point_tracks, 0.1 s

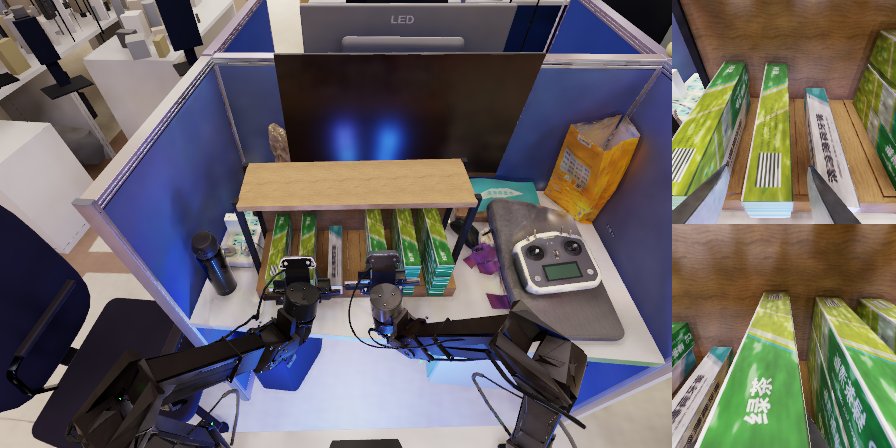R 104 87 825, 0 -67 75, 100 -5 -4, 34. L -76 118 808, -1 -50 87, 100 -4 -1, 53. Camera 849, -3 -66 -75
0: (384.3, 300.8, 0.735)
1: (367.6, 260.2, 0.826)
2: (390.0, 259.2, 0.824)
10: (299.8, 309.5, 0.704)
11: (319.5, 272.7, 0.807)
12: (288.8, 273.8, 0.808)

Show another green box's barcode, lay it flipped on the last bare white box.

0: (384.5, 299.8, 0.731)
1: (370.1, 258.3, 0.819)
2: (388.0, 257.7, 0.818)
10: (299.5, 311.2, 0.705)
11: (319.7, 275.4, 0.810)
12: (288.8, 276.1, 0.811)
